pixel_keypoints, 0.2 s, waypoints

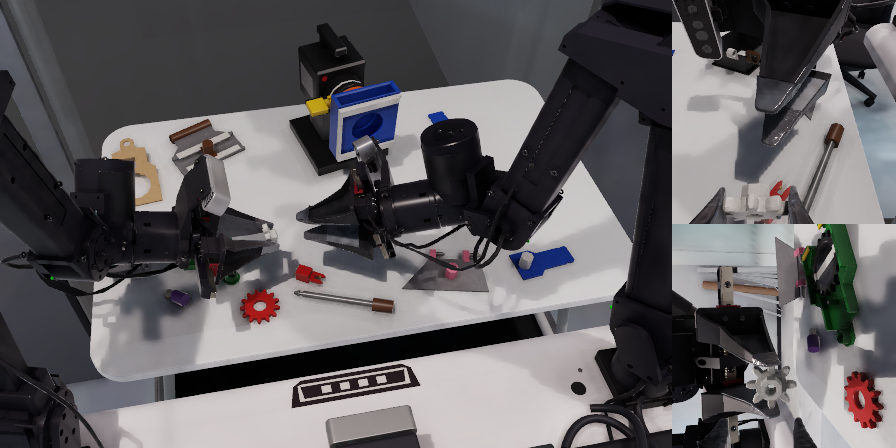R -27 3 777, -96 17 21, 27 59 76, 27. L -88 15 784, 93 0 37, 26 72 -65, 32. Camera 698, 0 -65 -76

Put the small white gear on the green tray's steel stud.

R563480506458491508469523503 L324521500430537505424502495
